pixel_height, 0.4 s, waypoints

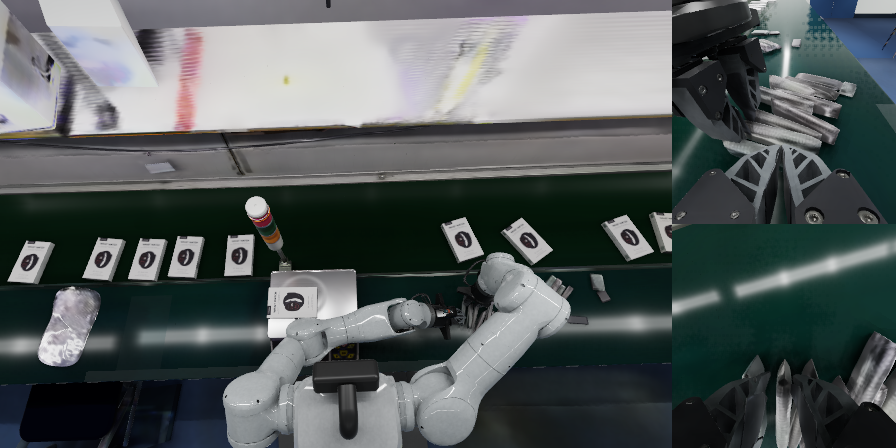R 454 1243 242, -4 98 -17, 97 -1 -25, 22. L 415 1233 205, 87 49 6, 7 0 -100, 0. Camera 1267, -1 91 41, 100 2 0

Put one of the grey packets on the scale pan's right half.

R471308023500500500499 L461316028500500501500
